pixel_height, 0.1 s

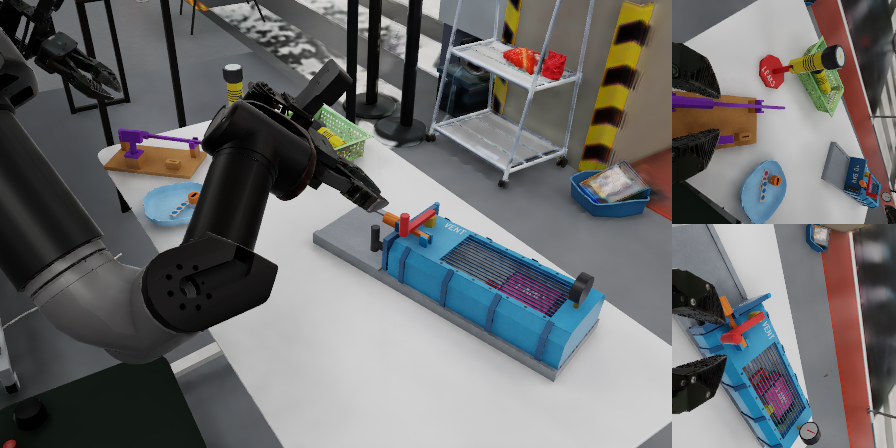R 67 533 800, 74 64 21, 28 -1 -96, 33. L -485 564 1255, 79 59 -15, -19 0 -98, 34. Camera 722, 0 59 81, 100 0 0

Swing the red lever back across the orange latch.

done
